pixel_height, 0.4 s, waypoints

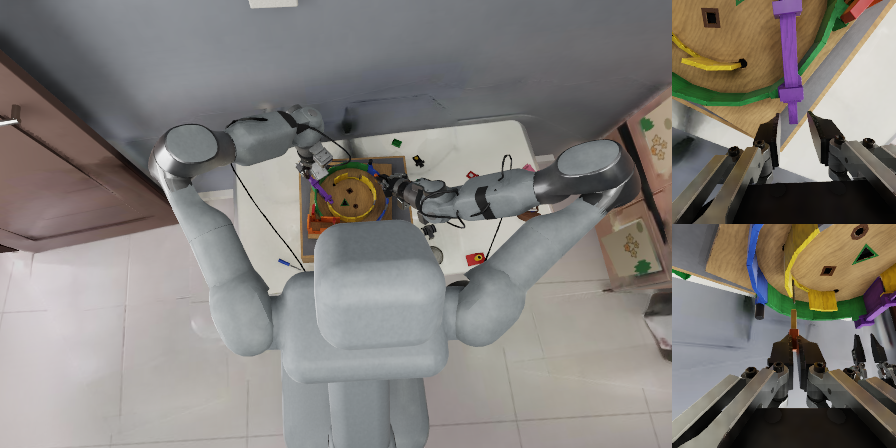R 129 1091 510, -49 65 58, -79 -5 -61, 8. L -89 1135 540, -4 100 4, -78 0 -63, 26. Camera 1316, 0 95 31, 100 0 0

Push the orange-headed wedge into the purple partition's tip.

R337191214517498511492 L311175181500500500501
